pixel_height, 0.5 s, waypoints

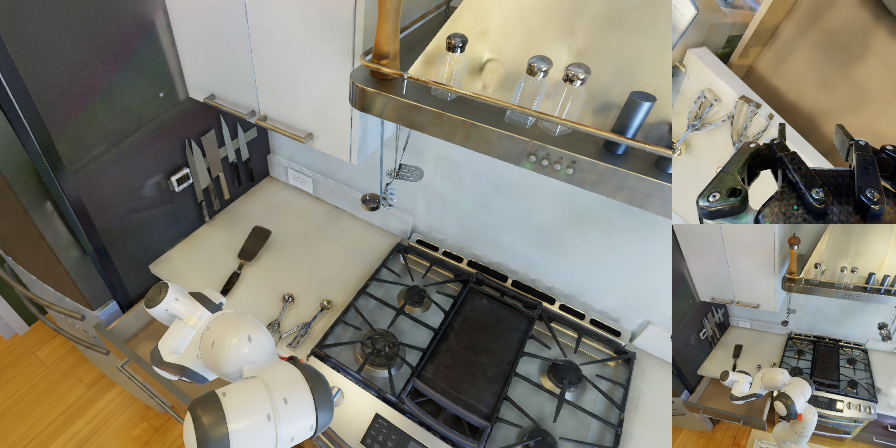R -295 1103 634, 29 94 18, -95 31 -8, 56. Camera 1164, 0 70 71, 100 0 0

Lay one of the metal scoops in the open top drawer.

R273311071487544535499
